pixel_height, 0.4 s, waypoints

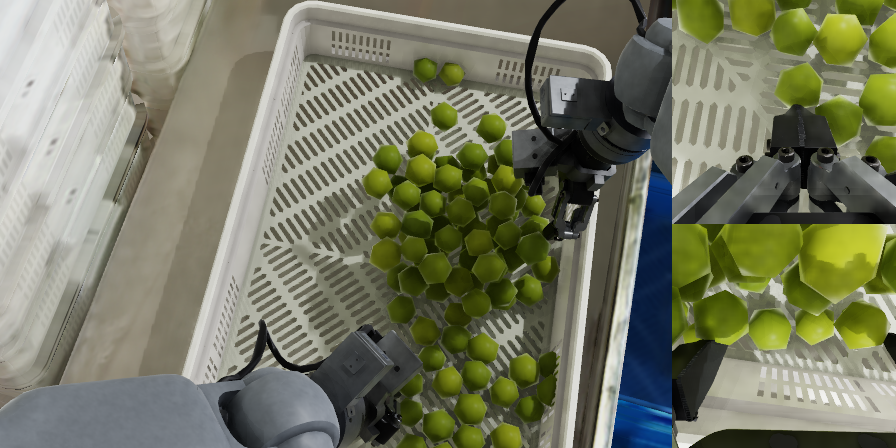R 237 1046 547, -21 97 8, 4 -7 100, 98. L 65 1069 327, 40 84 37, 66 2 -75, 0. Camera 1101, 0 90 44, 100 0 0

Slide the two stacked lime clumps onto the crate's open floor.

R498222054497493513501 L402394032499501499500
